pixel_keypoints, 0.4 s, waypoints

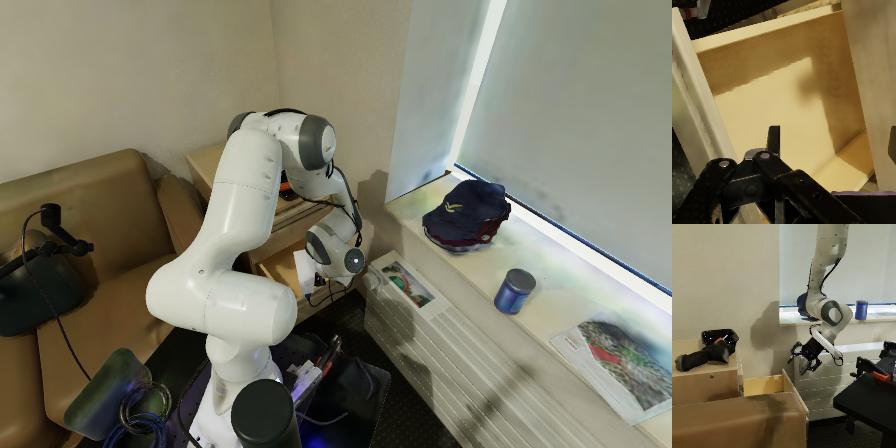R -102 149 1316, -45 14 88, -19 -98 5, 74. Camera 938, 0 -72 -70

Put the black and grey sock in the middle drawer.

R461480467446519446452488476
